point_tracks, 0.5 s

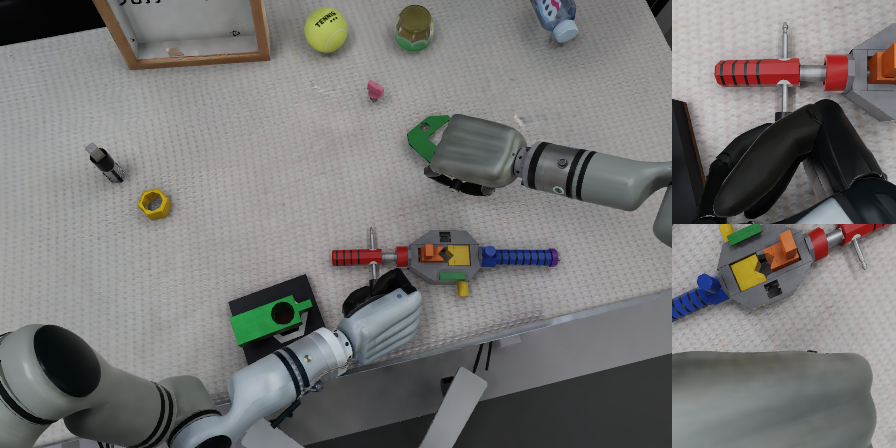R 170 -55 797, -7 52 85, -92 -36 14, 13, tips -15 99 105, -32 113 131, -29 87 77, -41 86 60, -60 81 54. L 53 89 770, -11 -19 98, 99 -1 11, 14, tips 15 97 106, 40 110 135, 36 84 80, 49 85 63, 64 81 53. Camera 770, 0 -32 -95
0: (480.9, 129.1, 0.695)
1: (467.3, 189.3, 0.795)
2: (444.8, 181.1, 0.800)
3: (-0.015, 0.099, 0.105)
4: (-0.032, 0.113, 0.131)
5: (-0.029, 0.087, 0.077)
6: (-0.041, 0.086, 0.060)
7: (-0.060, 0.081, 0.054)
10: (393.0, 319.9, 0.653)
11: (386.8, 288.6, 0.772)
12: (362.4, 289.2, 0.768)
13: (0.015, 0.097, 0.106)
14: (0.040, 0.110, 0.135)
15: (0.036, 0.084, 0.080)
16: (0.049, 0.085, 0.063)
17: (0.064, 0.081, 0.053)

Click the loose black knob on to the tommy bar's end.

0: (414.0, 138.8, 0.696)
1: (409.4, 194.9, 0.798)
2: (395.5, 192.4, 0.799)
10: (393.0, 319.9, 0.653)
11: (381.8, 288.7, 0.771)
12: (367.4, 289.1, 0.769)
